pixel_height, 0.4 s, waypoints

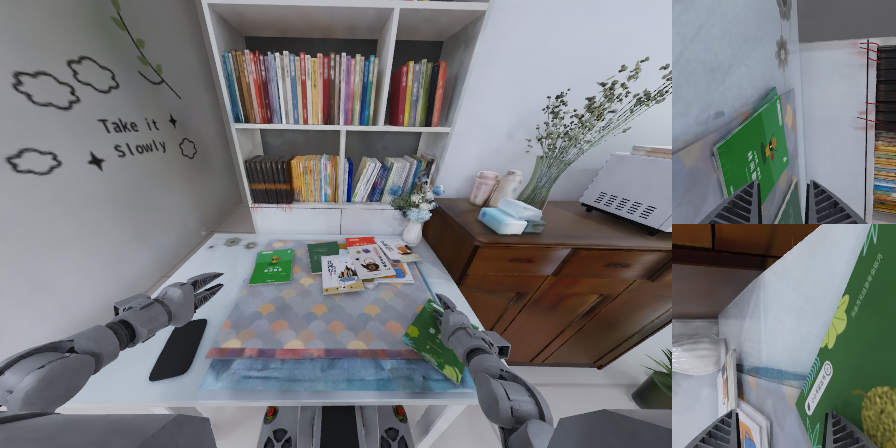R 373 566 438, 15 40 91, -6 92 -39, 56. L -365 459 432, 16 37 91, 7 -93 37, 30. Base. Camera 610, 1 49 87, 100 -2 0

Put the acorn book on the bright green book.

R441315044498500501502 L218280151499501501499 B499500500
